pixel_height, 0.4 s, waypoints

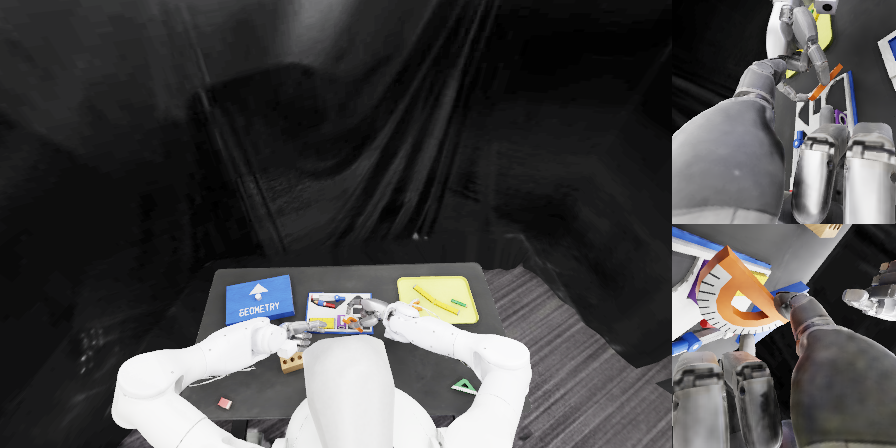R 19 1132 525, -72 67 -17, 7 -18 -98, 35, tips -47 -75 199, -46 -122 200, -22 -77 99, -3 -78 93, 16 -85 82. L -77 1043 449, 98 16 6, -17 98 10, 52, tips -55 62 200, -54 124 199, -28 75 100, -8 77 94, 9 86 86. Camera 1231, -2 75 66, 100 3 0

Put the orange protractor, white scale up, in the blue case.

R354319064526472451465t500501500i500500500 L323330187500500500503t500500500i500500500r500500500
